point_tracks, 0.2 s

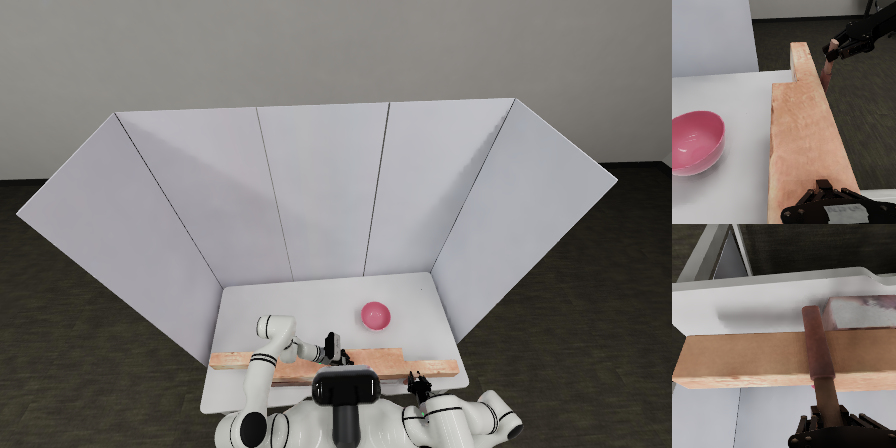R 312 599 1101, -3 -30 95, -100 2 -3, 24. L 63 585 1170, 71 45 54, 3 75 -66, 0. Camera 1421, 1 -66 -75
0: (425.4, 403.3, 0.987)
1: (420.6, 375.4, 1.102)
2: (409.6, 375.8, 1.101)
10: (330.5, 357.9, 1.105)
11: (351.1, 365.9, 1.164)
12: (350.8, 360.8, 1.177)

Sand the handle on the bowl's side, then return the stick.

0: (425.2, 402.6, 0.987)
1: (417.6, 374.7, 1.101)
2: (412.5, 374.8, 1.101)
10: (330.1, 358.0, 1.106)
11: (350.6, 366.1, 1.165)
12: (350.3, 360.9, 1.178)
